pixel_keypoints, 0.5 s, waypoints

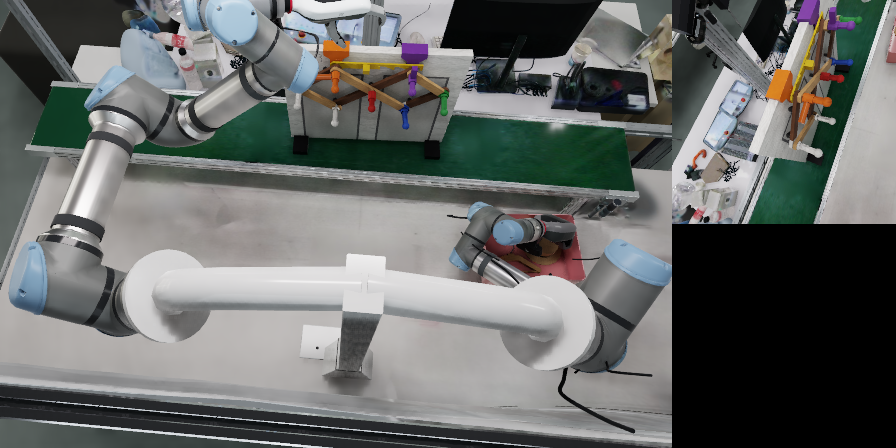R 743 75 1704, -1 40 92, 91 -38 18, 81, tips -31 83 208, -28 178 208, -24 122 123, -46 121 109, -64 115 91. L 52 -424 1055, 40 42 81, 86 -48 -18, 80, tips 37 83 204, 31 178 204, 26 121 119, 47 120 105, 66 113 87. Camera 1623, 0 -40 -92

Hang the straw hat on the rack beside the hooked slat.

R730503466707528471720518466m500500500l500500500 L502148500544193499503232501t500500500i500499500
